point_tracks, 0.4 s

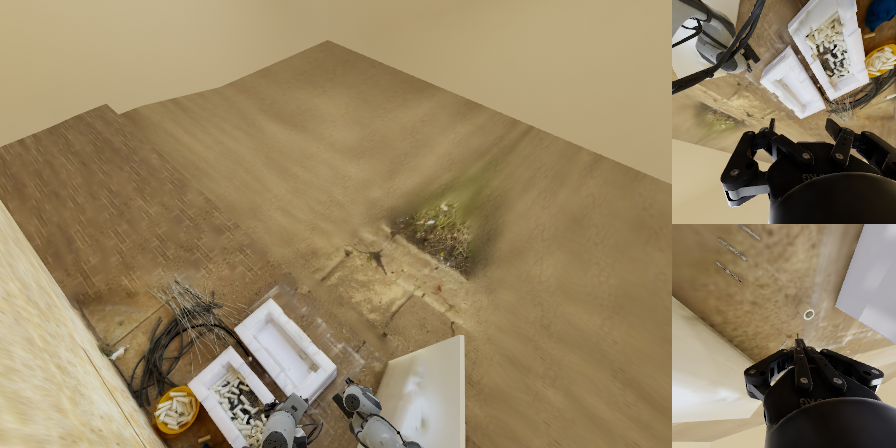R 105 869 1774, 9 26 96, -67 -70 25, 2. L -173 640 1201, -4 16 99, -99 9 -5, 87. Camera 2026, 0 -63 -78
0: (354.7, 390.9, 1.659)
1: (357.0, 387.4, 1.771)
2: (354.2, 384.1, 1.777)
10: (284.7, 413.3, 1.083)
11: (273.7, 401.7, 1.198)
12: (303.1, 398.2, 1.204)

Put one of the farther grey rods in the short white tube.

0: (343.7, 401.3, 1.650)
1: (350.6, 388.8, 1.764)
2: (347.2, 387.0, 1.768)
10: (284.7, 413.3, 1.083)
11: (273.6, 401.7, 1.198)
12: (303.2, 398.1, 1.204)
